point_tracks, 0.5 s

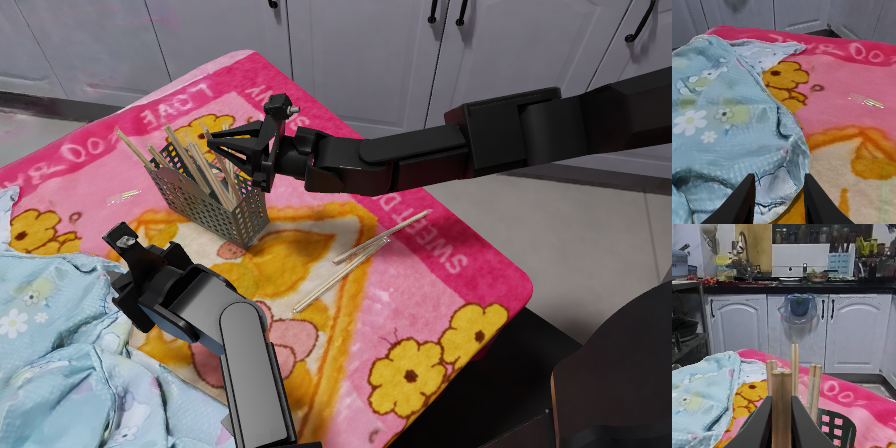R -171 -118 727, -98 -19 -2, 14 -81 57, 9. L -285 60 677, -79 -21 58, 54 -68 50, 25. Camera 739, 0 -57 -82
0: (299.0, 158.1, 0.730)
1: (213.6, 149.1, 0.718)
2: (219.4, 134.3, 0.735)
10: (177.1, 295.2, 0.608)
11: (134.9, 257.1, 0.688)
12: (109.4, 281.5, 0.666)

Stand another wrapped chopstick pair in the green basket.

0: (301.9, 168.9, 0.740)
1: (216.3, 166.0, 0.726)
2: (224.9, 142.6, 0.752)
10: (177.2, 295.1, 0.608)
11: (135.3, 256.8, 0.689)
12: (109.2, 281.7, 0.666)
